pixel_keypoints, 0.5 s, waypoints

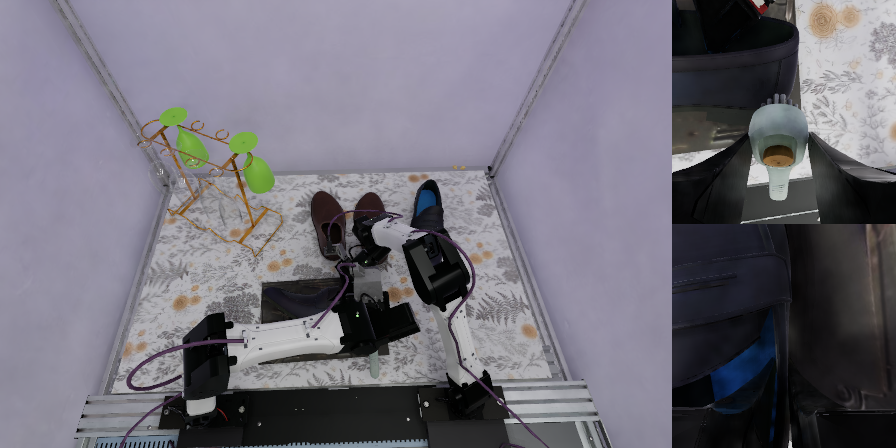R 23 211 986, -68 72 15, 19 -3 98, 8. L 83 229 853, 13 -10 99, 99 -8 -14, 43. Camera 973, 0 -56 -83

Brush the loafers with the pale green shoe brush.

R539571499510619505510617497 L532666536540638533533640527
